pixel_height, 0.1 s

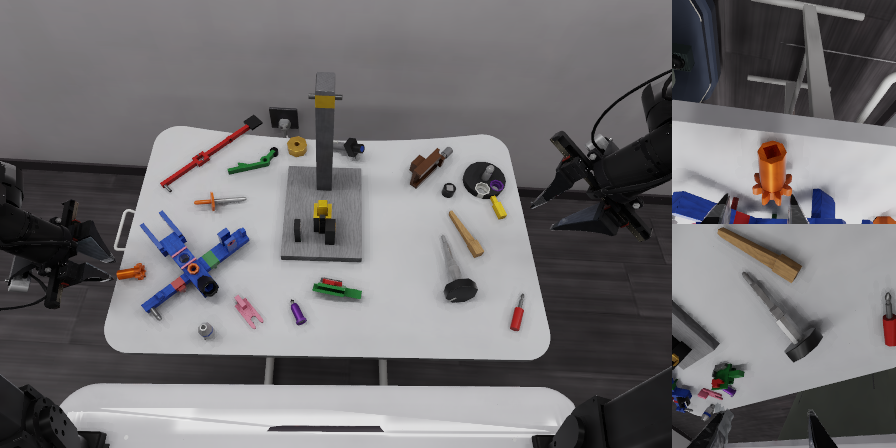R 310 513 303, -44 90 2, 67 34 -66, 38. L -348 653 272, 39 92 3, -14 3 99, 29. Camera 700, 3 88 48, 100 -3 0

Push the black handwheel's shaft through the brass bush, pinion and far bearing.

R548214187500500500501 L107266048503501500502
